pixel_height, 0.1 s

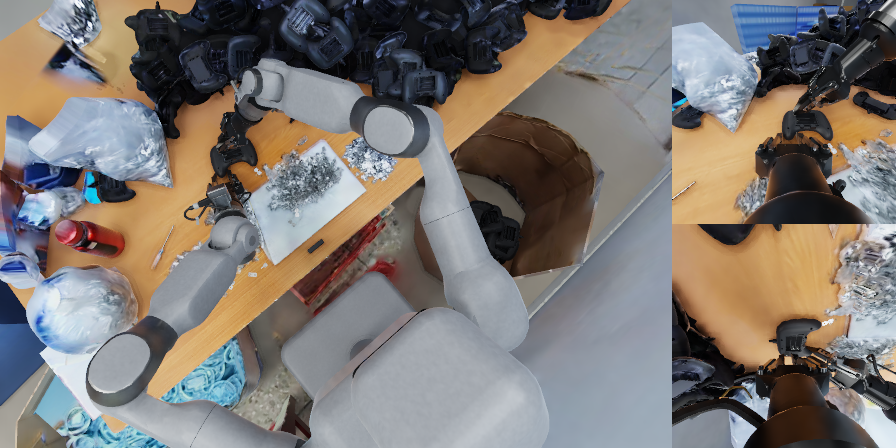R -307 1140 434, -58 79 -21, 36 1 -93, 15. L -305 1163 376, -28 64 72, 93 0 37, 30. Camera 1906, 0 98 20, 100 0 0

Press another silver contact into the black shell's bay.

R219148766500500500501 L222172743500500500490
